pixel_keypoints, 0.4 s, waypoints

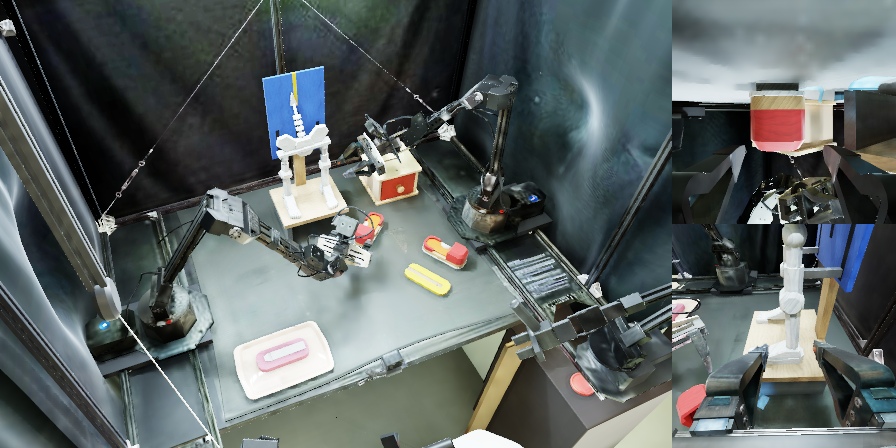R 22 -165 1507, -91 40 -9, -36 -68 64, 48. L 59 40 1463, 41 -38 83, -90 -32 30, 61. Camera 1153, 0 -68 -73

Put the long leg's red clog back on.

R531400498499435496489411500 L509543526512510525540525524
